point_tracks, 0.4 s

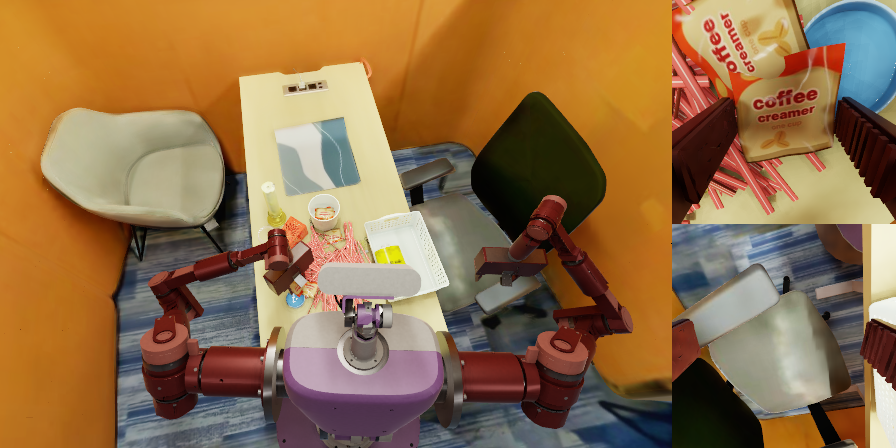R 471 159 1117, 3 49 87, -100 -3 5, 92. L -132 203 1253, 9 57 81, -67 64 -38, 55. Camera 1225, 0 -47 -88
0: (509.7, 261.2, 1.012)
1: (513.7, 278.2, 1.114)
2: (475.3, 276.7, 1.119)
10: (289.6, 267.6, 1.155)
11: (288.4, 292.9, 1.239)
12: (304.3, 277.0, 1.267)

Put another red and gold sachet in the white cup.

0: (509.6, 261.3, 1.012)
1: (513.7, 278.2, 1.114)
2: (475.3, 276.8, 1.119)
10: (289.6, 267.9, 1.150)
11: (289.9, 291.7, 1.236)
12: (303.1, 278.6, 1.259)
